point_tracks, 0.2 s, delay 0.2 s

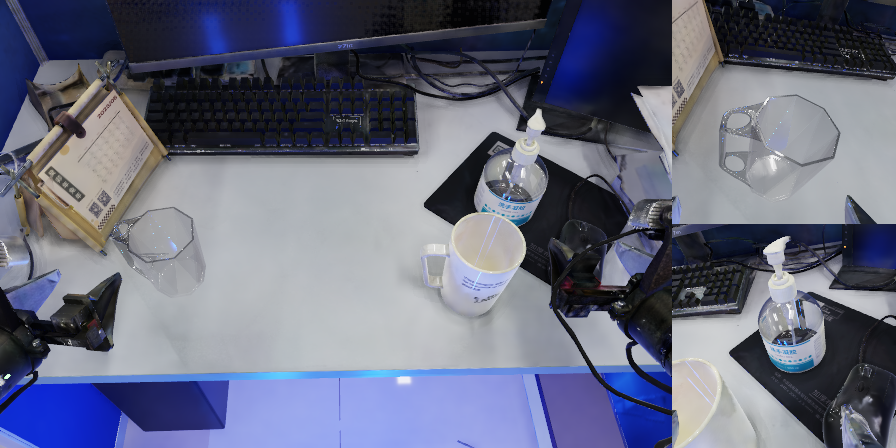R 264 28 557, -20 -52 83, 96 6 26, 79. L -262 59 553, 28 -52 81, 94 0 -33, 79. Camera 627, 0 -58 -81
0: (673.1, 329.8, 0.458)
1: (549.3, 248.3, 0.544)
2: (629.3, 252.8, 0.570)
10: (-12.6, 367.1, 0.456)
11: (120.3, 283.6, 0.536)
12: (44.9, 279.8, 0.569)

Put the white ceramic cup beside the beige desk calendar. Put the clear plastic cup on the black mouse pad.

0: (690.6, 288.0, 0.427)
1: (551.7, 238.7, 0.526)
2: (625.6, 234.4, 0.547)
10: (0.4, 319.7, 0.446)
11: (138.7, 276.1, 0.542)
12: (70.7, 258.4, 0.566)
